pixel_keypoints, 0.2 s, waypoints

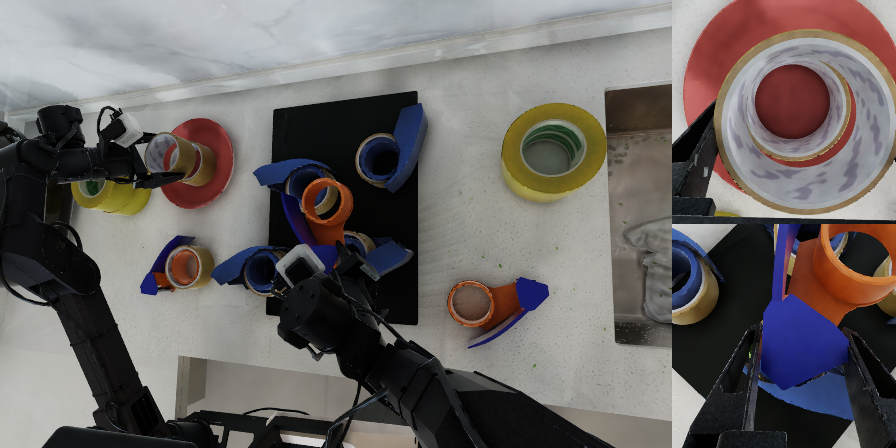R -11 50 596, -22 -51 83, 73 -65 -20, 46. L -334 -135 804, 71 -21 67, 52 80 -30, 90. Camera 719, -34 -10 -93

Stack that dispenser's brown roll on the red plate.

R527639474511544462523536475 L268407499340416508327377492
